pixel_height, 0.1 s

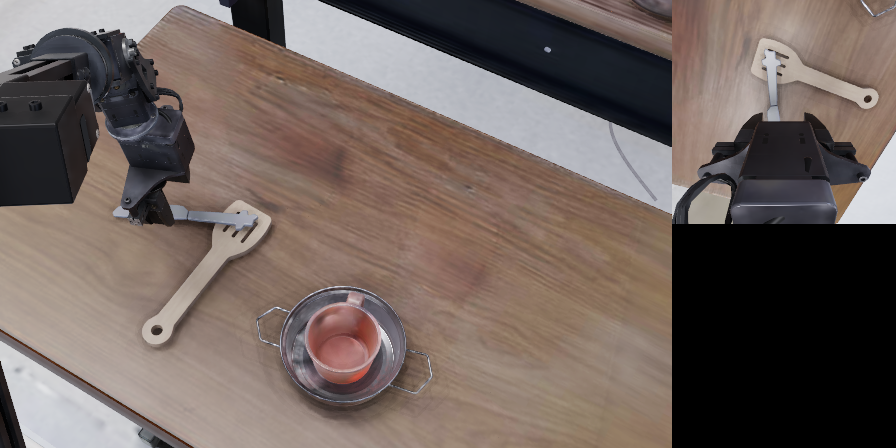R -143 577 395, 10 100 -1, -20 1 -98, 40. Camera 635, 0 84 54, 100 0 0

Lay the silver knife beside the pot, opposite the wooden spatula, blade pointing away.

R157190055499497501501
